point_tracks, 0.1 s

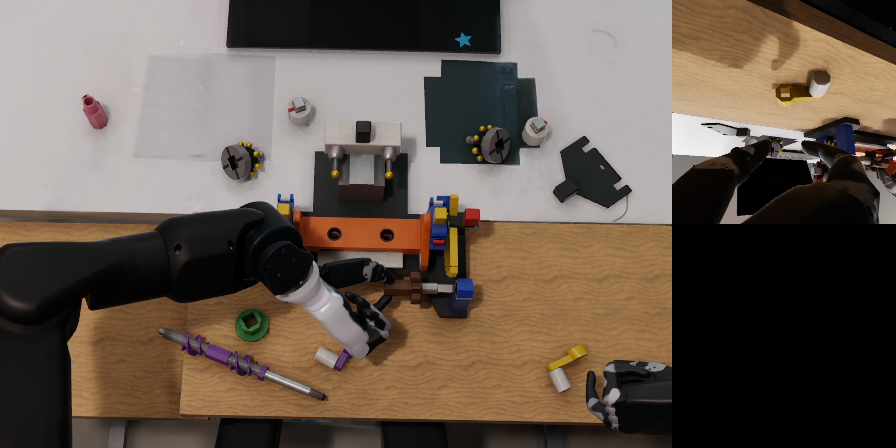R 304 164 1051, -28 -40 87, -91 39 -12, 25, tips 10 93 162, 10 141 177, -5 101 117, -19 108 113, -38 117 111. L 60 75 1090, 79 -33 52, -6 81 59, 17, tips 11 105 157, 12 150 160, 26 112 111, 34 109 111, 57 108 108. Camera 1117, 0 -35 -94
0: (670.4, 433.8, 0.946)
1: (624.2, 362.0, 1.053)
2: (589.2, 378.3, 1.048)
3: (0.010, 0.093, 0.162)
4: (0.010, 0.141, 0.177)
5: (-0.005, 0.101, 0.117)
6: (-0.019, 0.108, 0.113)
7: (-0.038, 0.117, 0.111)
10: (304.5, 327.9, 1.027)
11: (386.0, 300.4, 1.101)
12: (388.9, 276.2, 1.079)
13: (0.011, 0.105, 0.157)
14: (0.012, 0.150, 0.160)
15: (0.026, 0.112, 0.111)
16: (0.034, 0.109, 0.111)
17: (0.057, 0.108, 0.108)

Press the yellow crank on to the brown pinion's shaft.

0: (670.4, 433.8, 0.946)
1: (626.5, 361.0, 1.054)
2: (586.9, 379.4, 1.048)
3: (0.010, 0.094, 0.161)
10: (305.1, 327.2, 1.026)
11: (387.9, 293.9, 1.094)
12: (389.4, 280.8, 1.082)
14: (0.012, 0.149, 0.160)
15: (0.026, 0.113, 0.111)
